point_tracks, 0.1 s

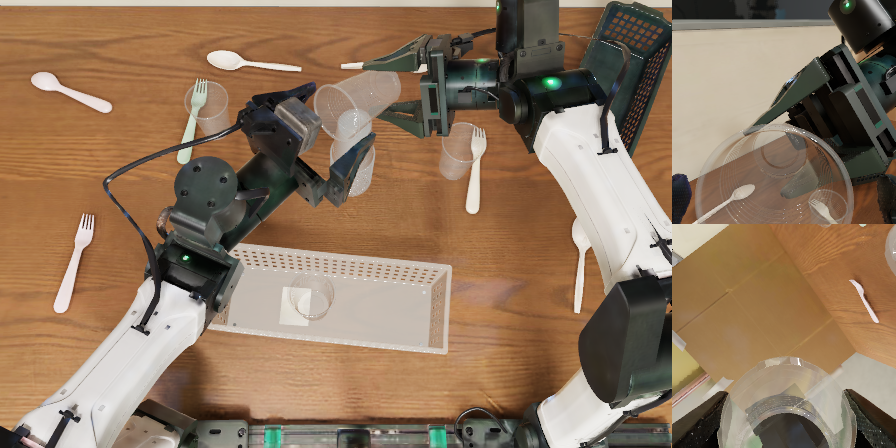R 47 -163 704, -94 -4 33, 16 82 55, 54. L 1 -120 657, 70 -68 22, 72 65 -23, 90. Camera 904, 1 -33 -94
0: (477.2, 85.0, 0.665)
1: (371.3, 58.7, 0.684)
2: (378.7, 117.2, 0.725)
10: (259.3, 188.8, 0.631)
11: (372.6, 147.6, 0.644)
12: (302.2, 87.6, 0.670)

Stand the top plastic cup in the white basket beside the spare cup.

0: (477.2, 85.0, 0.665)
1: (371.3, 59.0, 0.684)
2: (378.7, 116.9, 0.725)
10: (261.3, 184.9, 0.633)
11: (374.0, 143.2, 0.647)
12: (302.4, 84.0, 0.673)
